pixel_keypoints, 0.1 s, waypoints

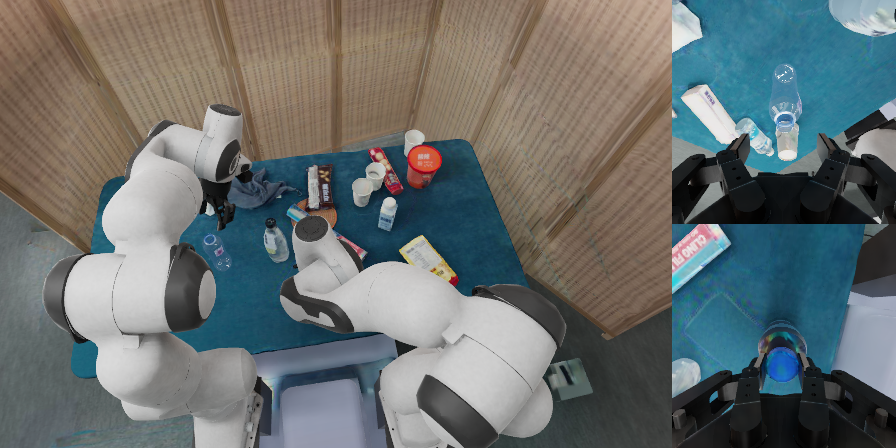R -49 171 1101, 0 50 87, 31 83 -47, 32. L -339 -16 1096, -29 73 62, 74 58 -33, 70. Camera 1190, 1 -50 -87

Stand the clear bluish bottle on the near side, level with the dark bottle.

R480570505482591497483601511 L381441499386506501367480498
